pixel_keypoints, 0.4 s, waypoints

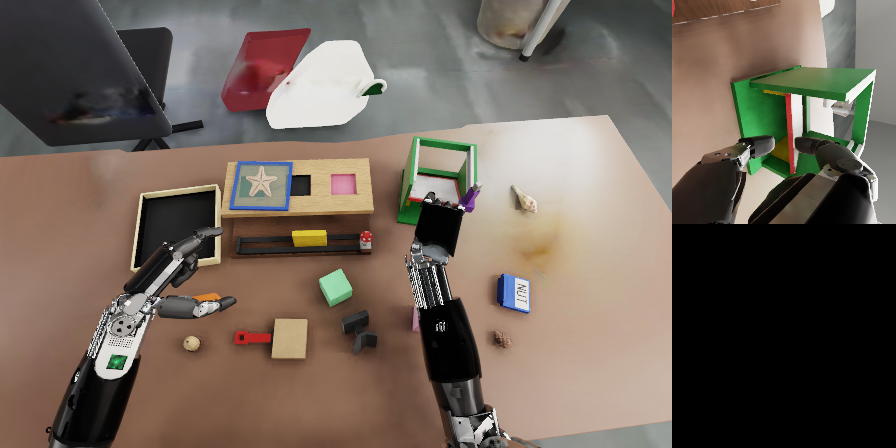R 180 -25 678, 19 -40 90, 17 -89 -43, 19, tips 15 30 147, 1 69 144, -6 34 79, -21 38 75, -39 42 75. L -178 66 541, 87 -18 46, -16 -98 -9, 97, tips -46 -18 139, -36 102 134, -20 31 71, -5 35 68, 12 40 69. Camera 667, 0 -46 -89

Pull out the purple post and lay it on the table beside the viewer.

R593519496587495499593464494t500500500i500500500 L302592500381506500395617500t500500500
